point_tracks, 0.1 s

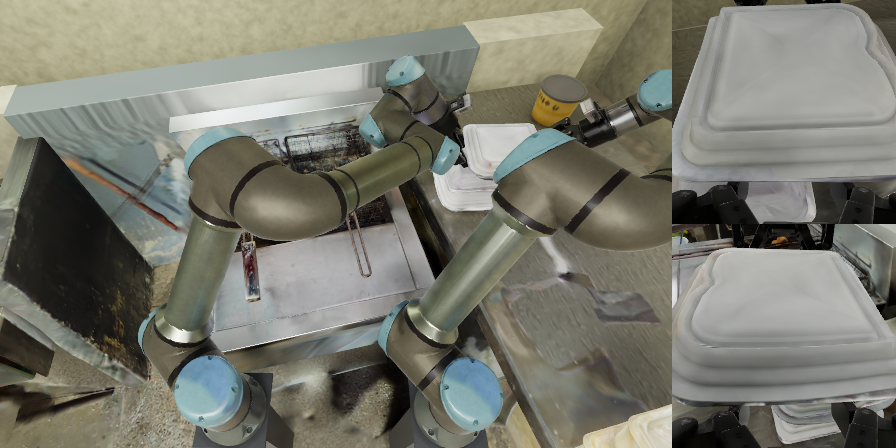R 525 -176 1006, -69 35 63, 10 -82 56, 69. L 343 -184 1022, 65 48 59, -10 82 -56, 69. Camera 982, -1 -57 -82
0: (587.3, 134.0, 0.930)
1: (540.0, 169.3, 0.981)
2: (533.4, 144.7, 1.031)
10: (443.3, 126.4, 0.951)
11: (466.7, 167.2, 0.997)
12: (463.7, 143.2, 1.046)

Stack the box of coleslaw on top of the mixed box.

0: (581.7, 132.1, 0.948)
1: (536.2, 167.6, 0.997)
2: (529.0, 143.7, 1.047)
10: (440.7, 126.2, 0.962)
11: (464.2, 166.2, 1.009)
12: (460.6, 142.6, 1.059)
